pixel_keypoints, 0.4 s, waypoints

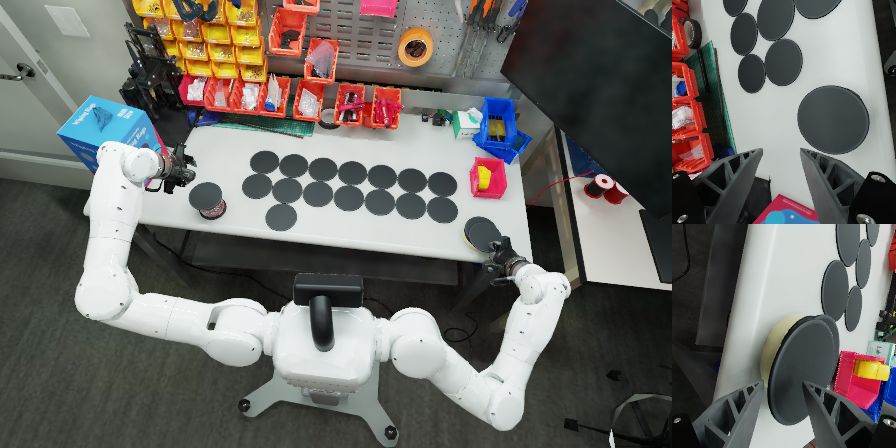R 511 83 1268, -11 -28 95, -10 -95 -29, 32. L -445 -162 1193, 18 -3 98, -32 94 9, 32. Camera 1202, 2 -48 -88

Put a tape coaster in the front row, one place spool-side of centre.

R674554501654543499654526502 L333415500354436500359408500
